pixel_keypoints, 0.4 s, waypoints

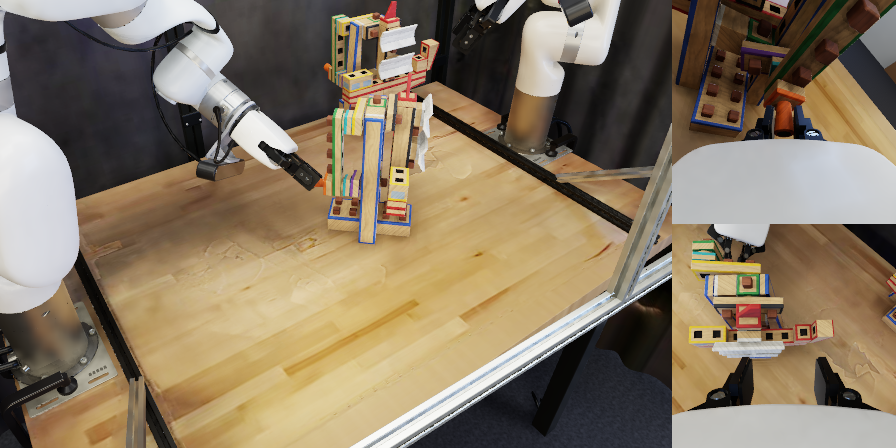R 208 -305 905, -50 61 61, 16 -62 76, 48. L -44 -80 996, 76 65 2, -13 18 -98, 18. Camera 700, 0 -77 -64

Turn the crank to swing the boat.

R677134500626236498626211502 L427389527475455534478451527
